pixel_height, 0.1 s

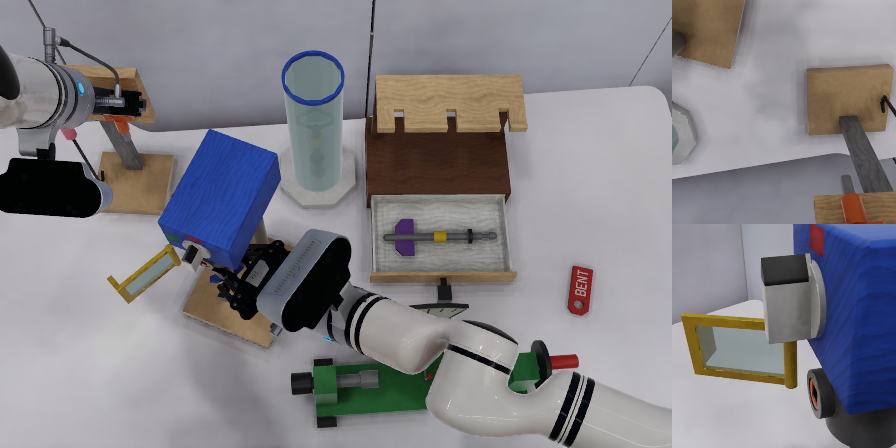R -119 772 280, -74 50 46, 53 -1 85, 16. L -245 687 439, 4 87 50, -100 1 6, 32. Camera 914, 0 92 39, 100 0 0

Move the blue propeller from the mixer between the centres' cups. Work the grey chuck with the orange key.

R230266142500500500489 L112109230500500500492
